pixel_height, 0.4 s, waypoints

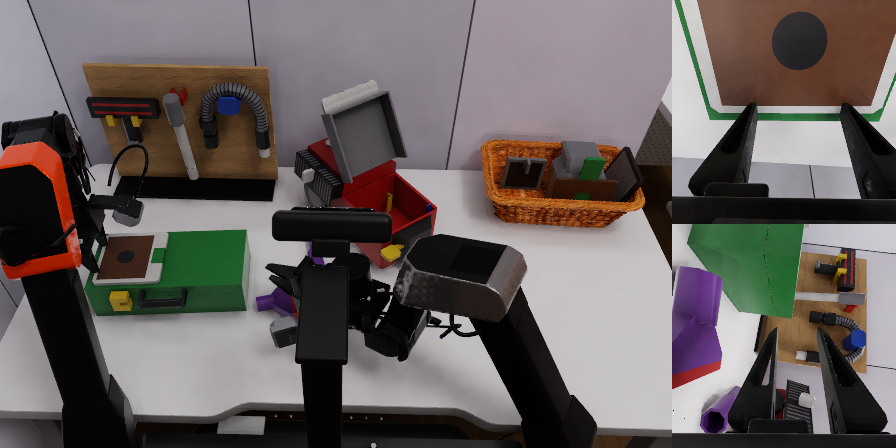R -104 776 656, -83 11 54, -13 -99 -1, 27. L -419 770 686, 11 99 0, 5 -1 -100, 56. Camera 859, 0 71 70, 100 0 0

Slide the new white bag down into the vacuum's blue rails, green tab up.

R276271083500500500501 L132255090501501501501
